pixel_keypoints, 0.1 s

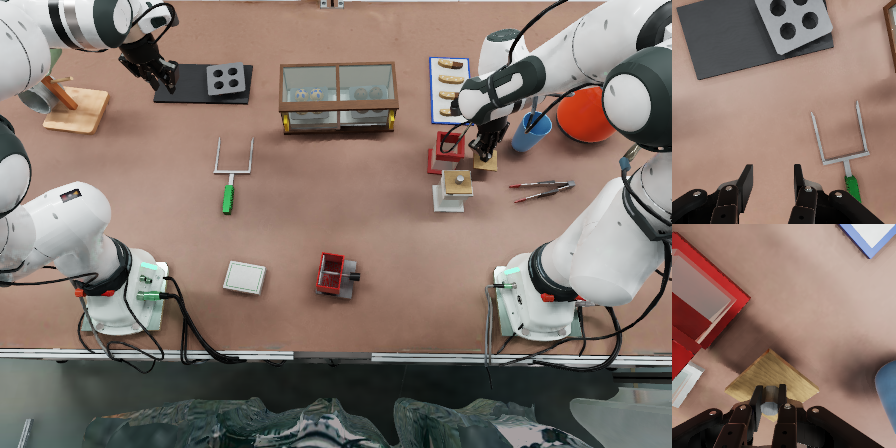R 423 -192 1109, 20 59 78, 78 -58 23, 18. L -428 -340 981, 0 35 94, 97 24 -10, 41. Camera 1034, -1 -36 -93

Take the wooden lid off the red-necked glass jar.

R652346521647398521651392517 L307241500339300500319293500
